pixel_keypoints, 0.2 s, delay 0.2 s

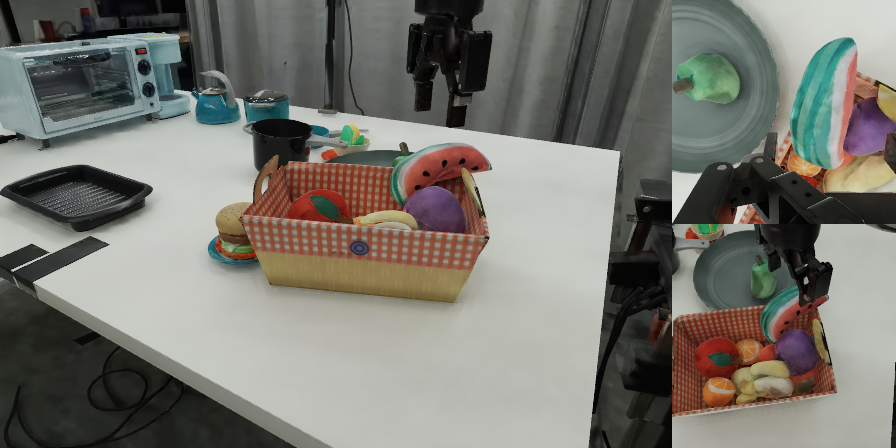R 126 -133 544, 1 88 47, 30 44 -85, 78. Camera 316, -1 -88 -47

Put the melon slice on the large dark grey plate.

R609222527581359526621393523
